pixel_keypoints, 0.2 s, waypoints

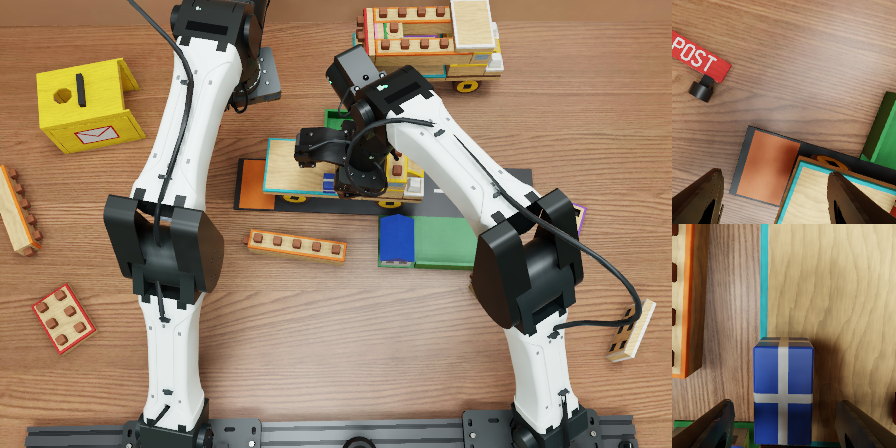R 16 -69 880, -27 34 90, 5 -93 37, 51. L -137 -193 852, -7 8 99, 97 -23 9, 54. Camera 908, 1 -34 -94

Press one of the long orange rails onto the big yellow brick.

R536374494510459495512402494 L377265501410299501365318500
